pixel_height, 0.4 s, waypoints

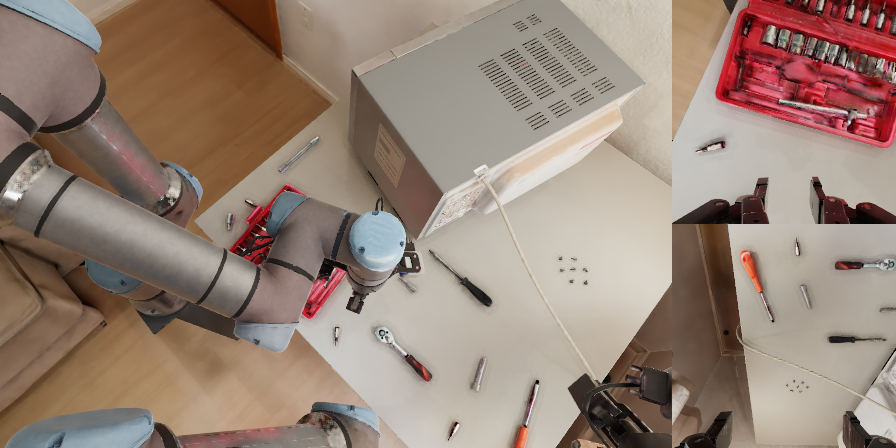R 329 508 -42, 37 87 32, -68 3 73, 87. L 55 818 176, 0 100 0, 37 0 93, 37. Camera 928, 0 93 36, 100 0 0

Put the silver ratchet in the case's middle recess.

L405351053500544500499
